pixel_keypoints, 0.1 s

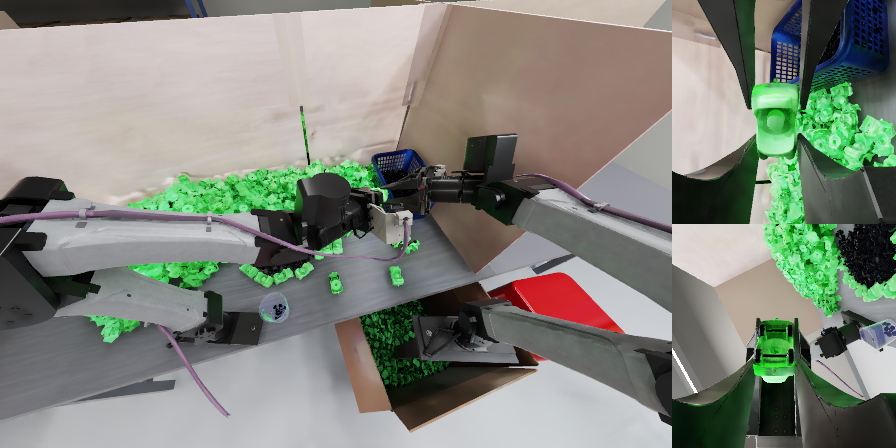R 118 -69 434, -86 -9 50, 15 89 44, 31. L 76 -68 446, 73 -41 55, 16 88 45, 30. Camera 569, -2 -61 -79

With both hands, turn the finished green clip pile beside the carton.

R613447498551435503552465482 L494478429535462430534448467
